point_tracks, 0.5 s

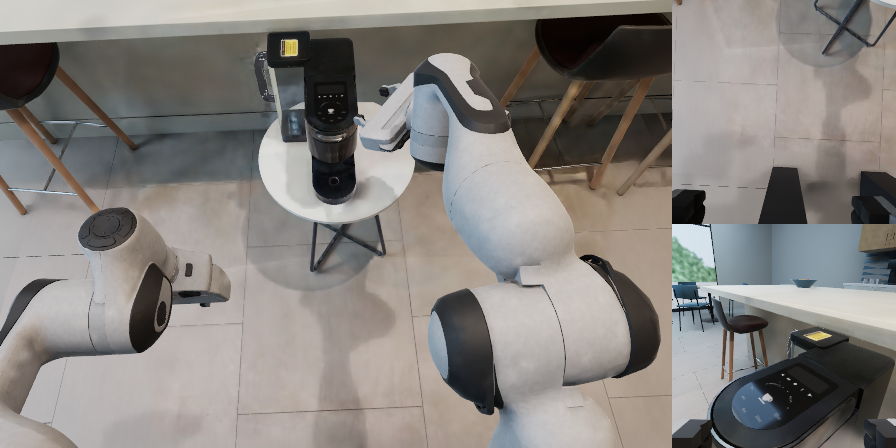R 76 -244 947, -74 -32 59, 59 -73 35, 78. L -277 138 813, 1 47 88, 100 -5 2, 78. Camera 1082, -2 -47 -88
0: (422.9, 116.1, 0.876)
1: (359.3, 120.8, 0.929)
2: (386.2, 90.4, 0.964)
10: (154.6, 277.1, 0.708)
11: (206.6, 301.0, 0.814)
12: (150.8, 303.8, 0.812)

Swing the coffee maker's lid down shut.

0: (425.1, 118.5, 0.864)
1: (360.7, 125.0, 0.918)
2: (387.5, 94.5, 0.955)
